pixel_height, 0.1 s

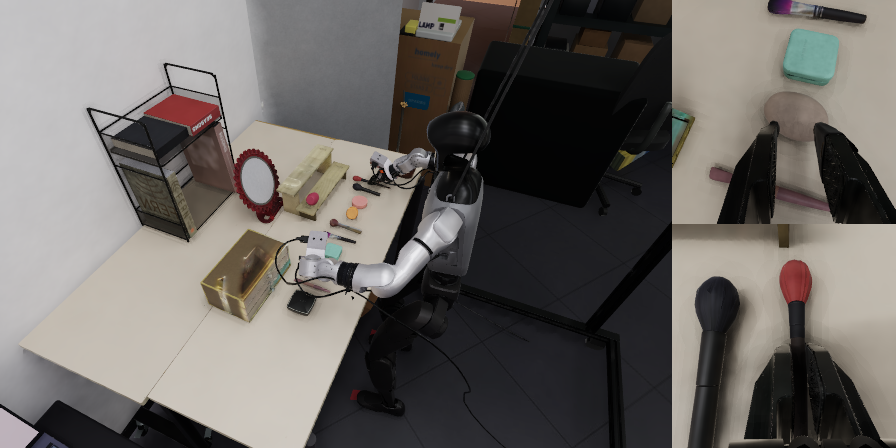R 131 963 1178, -69 67 28, 38 1 93, 9. L -46 908 741, 11 71 70, 99 -1 -14, 23. Camera 974, 0 71 70, 100 0 0

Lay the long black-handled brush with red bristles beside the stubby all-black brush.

R370182011500500500539 L320262067500500500501
